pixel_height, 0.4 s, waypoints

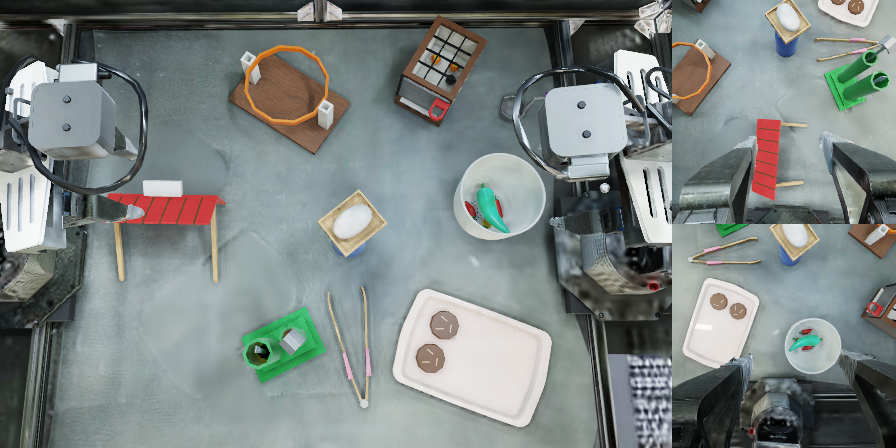R 216 474 143, -35 94 -2, -5 0 100, 65. L -191 498 148, 52 85 4, 9 -2 -100, 51. Camera 845, 2 98 21, 100 -2 0

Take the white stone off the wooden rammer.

R556182371 L280209238493459521499
